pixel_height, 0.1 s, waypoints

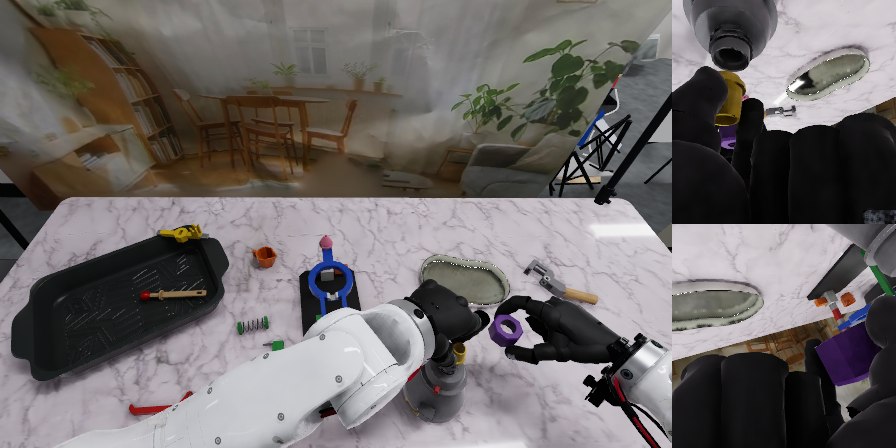R 283 553 270, -85 52 -1, 0 -2 -100, 40, tips -24 -122 188, -8 -178 199, -24 -135 99, -2 -129 88, 10 -129 84. L 182 527 233, 44 86 -26, 48 2 88, 17, tips -10 142 196, 1 161 184, -23 135 90, -9 132 79, 7 126 76. Camera 705, 0 73 68, 100 -1 0

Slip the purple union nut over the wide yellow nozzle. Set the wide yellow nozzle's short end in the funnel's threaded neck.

R513338155498502503485t500500500i500500500 L456349179500500500483t500500500i500500500
